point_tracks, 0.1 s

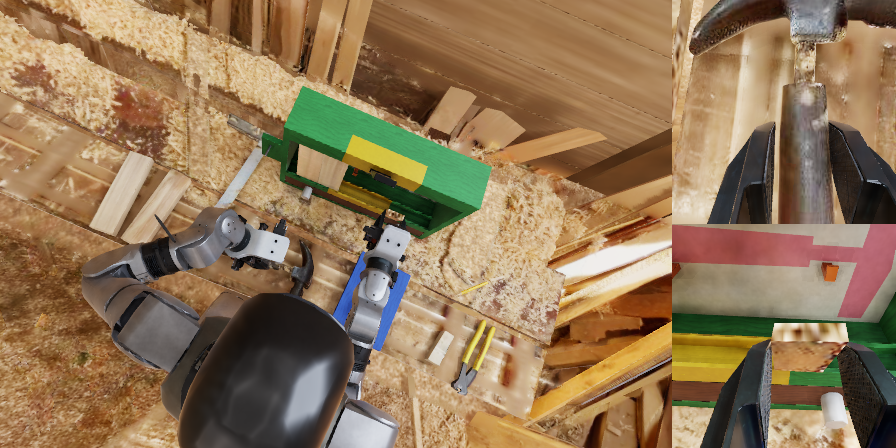R 113 -13 795, 30 -81 51, 93 36 2, 33. L -135 74 803, 34 41 85, -26 91 -33, 26. Camera 857, 16 -23 -96
0: (377.4, 269.4, 0.734)
1: (380.0, 212.9, 0.795)
2: (404.6, 222.4, 0.795)
10: (236.7, 237.9, 0.701)
11: (265.7, 271.2, 0.795)
12: (273.0, 250.0, 0.811)

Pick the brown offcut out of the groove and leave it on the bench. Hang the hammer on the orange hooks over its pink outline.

0: (375.7, 273.3, 0.733)
1: (385.7, 219.5, 0.794)
2: (395.0, 223.0, 0.795)
10: (236.6, 234.8, 0.693)
11: (268.9, 261.7, 0.792)
12: (272.1, 252.3, 0.798)
